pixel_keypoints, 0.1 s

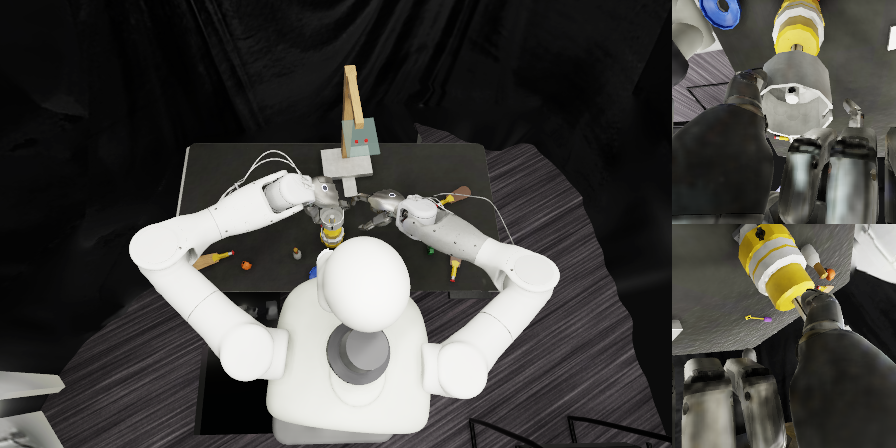R 78 -27 1185, -55 40 73, 26 92 -30, 74, tips -52 -59 203, -48 -145 202, -17 -80 100, 3 -81 93, 21 -87 83. L -21 -34 1109, 1 34 94, 86 -49 17, 69, tips -44 65 201, -45 150 201, -13 80 100, 8 81 93, 26 87 83. Camera 1275, 1 -35 -94

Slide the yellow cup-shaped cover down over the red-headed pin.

R548463500520467501528510499t500500500 L492462512500481508487491514t500500500i500500500
